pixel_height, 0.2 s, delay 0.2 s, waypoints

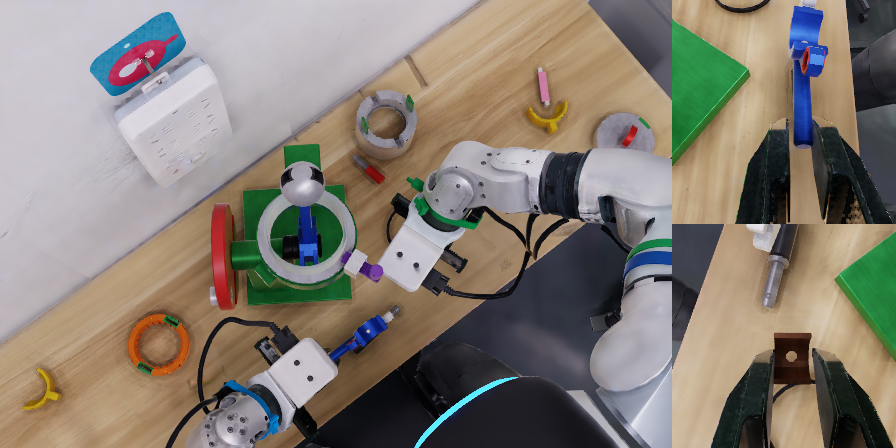R 80 997 162, -29 86 -42, -83 0 56, 19. L -10 987 56, 61 64 47, 62 -1 -79, 10. Camera 1050, 0 98 21, 100 0 0

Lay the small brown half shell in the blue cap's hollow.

R428308080499508509488 L327361064500500501490
